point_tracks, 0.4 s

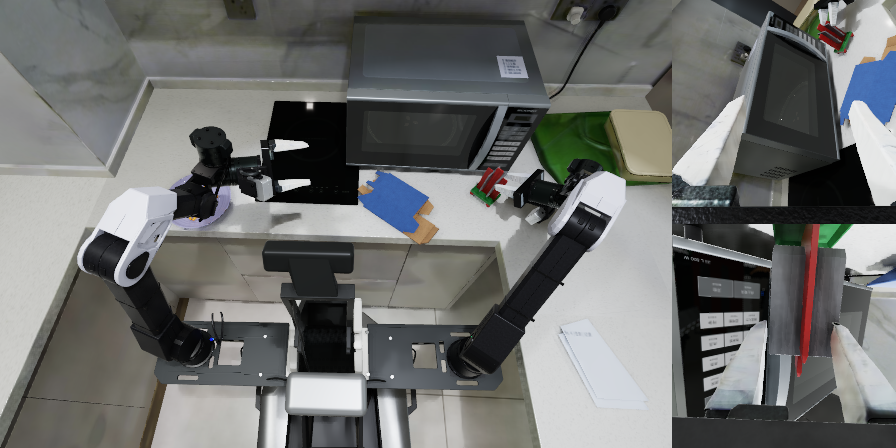R 454 -112 964, -59 -32 74, -73 61 -32, 49. L -75 -124 755, 98 -12 18, 0 84 54, 77. Camera 888, -2 -49 -87
0: (549.3, 194.0, 0.876)
1: (510.7, 175.4, 0.975)
2: (496.0, 189.9, 0.953)
10: (242.8, 170.9, 0.733)
11: (301.9, 186.3, 0.781)
12: (299.5, 143.7, 0.729)

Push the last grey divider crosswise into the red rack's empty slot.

0: (548.5, 195.1, 0.879)
1: (512.4, 174.2, 0.983)
2: (493.0, 193.4, 0.953)
10: (242.9, 170.9, 0.733)
11: (302.0, 186.4, 0.781)
12: (299.5, 143.7, 0.729)
